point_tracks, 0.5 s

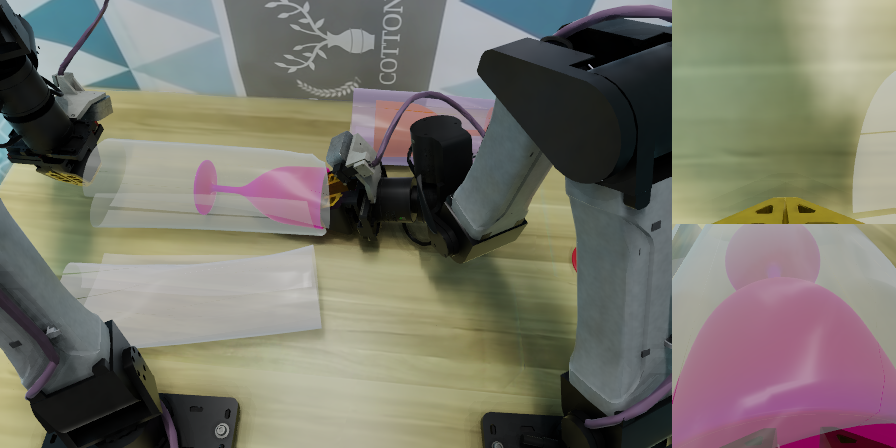R -26 -33 639, -94 -2 35, 21 -82 53, 16. L -350 -64 654, 3 55 84, 99 9 -9, 0. Camera 551, -3 -55 -84
0: (404.8, 199.9, 0.597)
1: (313.8, 210.5, 0.629)
2: (320.0, 189.4, 0.648)
10: (34.4, 113.4, 0.554)
11: (90.2, 178.3, 0.654)
12: (76.6, 177.1, 0.655)

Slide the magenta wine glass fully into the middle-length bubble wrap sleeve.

0: (392.5, 199.7, 0.600)
1: (302.6, 209.2, 0.633)
2: (309.4, 188.6, 0.652)
